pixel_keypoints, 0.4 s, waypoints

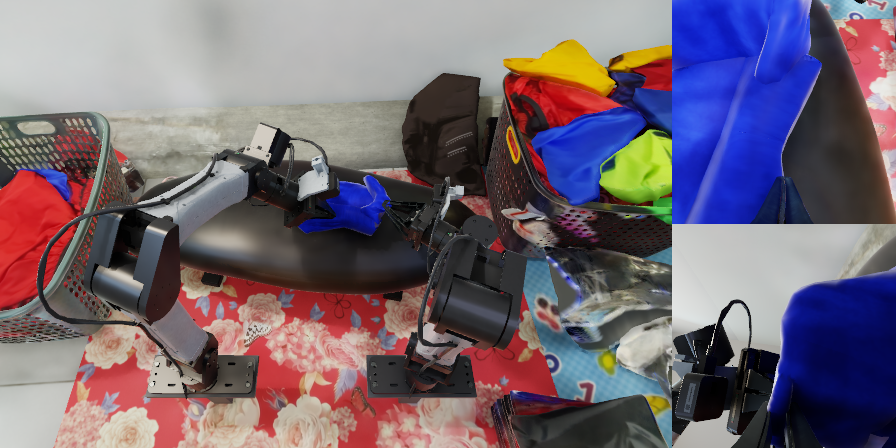R 106 -34 818, -81 -51 28, 6 42 91, 9. L -14 -21 846, 77 33 55, 4 83 -55, 0. Camera 1046, 0 -54 -84

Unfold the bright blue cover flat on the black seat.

R609519502556468508555475498
